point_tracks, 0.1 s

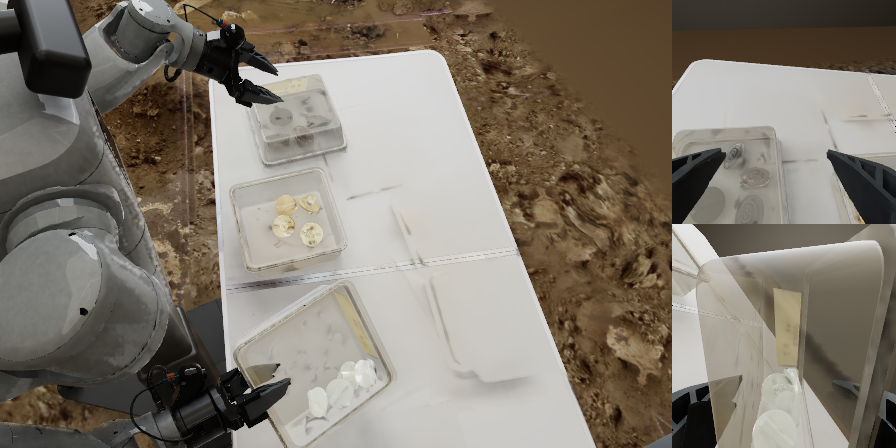R -87 235 844, 85 -39 36, 42 5 -91, 67. L -120 -269 1076, 80 22 55, 17 81 -57, 79. Camera 976, 0 -53 -85
0: (205.1, 419.6, 0.800)
1: (270.1, 370.5, 0.883)
2: (288.6, 388.2, 0.804)
10: (217.1, 61.3, 1.009)
11: (276.9, 102.6, 1.048)
12: (271.5, 68.7, 1.104)

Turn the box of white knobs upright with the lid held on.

0: (176.7, 442.4, 0.802)
1: (249.3, 399.2, 0.867)
2: (253.5, 400.6, 0.825)
